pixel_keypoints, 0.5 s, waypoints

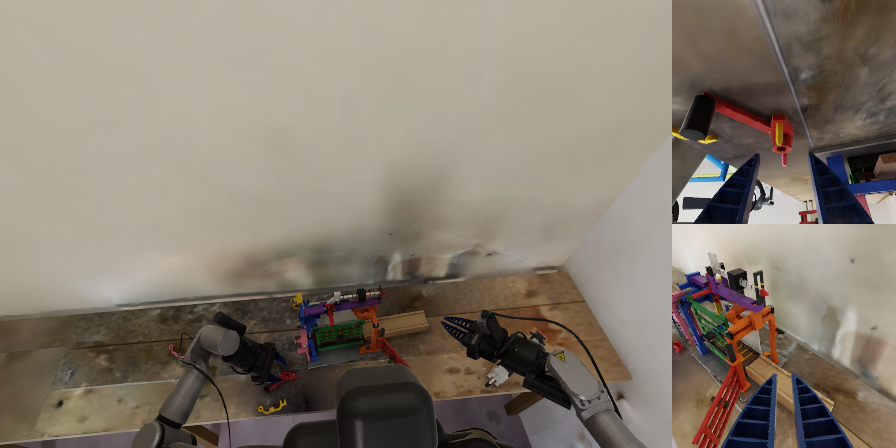R 312 277 977, -71 -24 66, 64 -59 48, 12. L -173 474 1120, 55 57 61, 15 -79 60, 41. Camera 1203, -3 -65 -76

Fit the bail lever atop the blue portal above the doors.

R653676500608651502612643498 L426705511454706513448740508
